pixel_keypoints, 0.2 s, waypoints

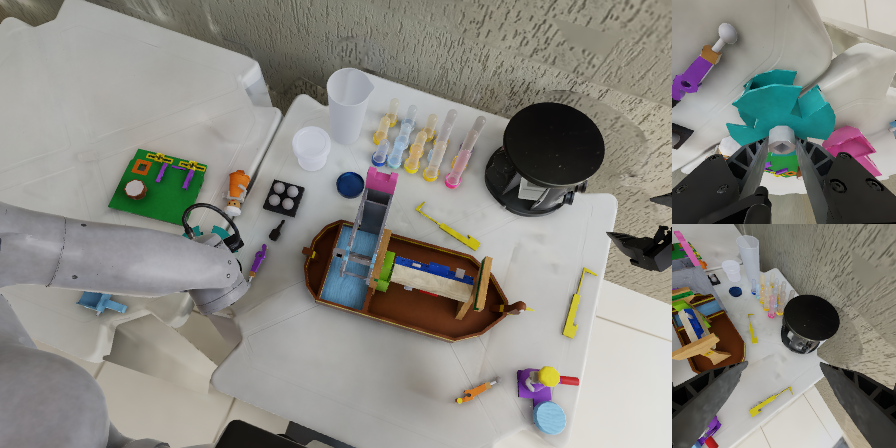R 430 -9 665, -24 -21 95, 81 -58 8, 82. L -259 49 895, -30 -8 95, -85 48 -23, 28. Camera 897, 0 -39 -92

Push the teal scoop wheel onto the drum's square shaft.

R871521500769523500825459500 L368551500362542504371534497
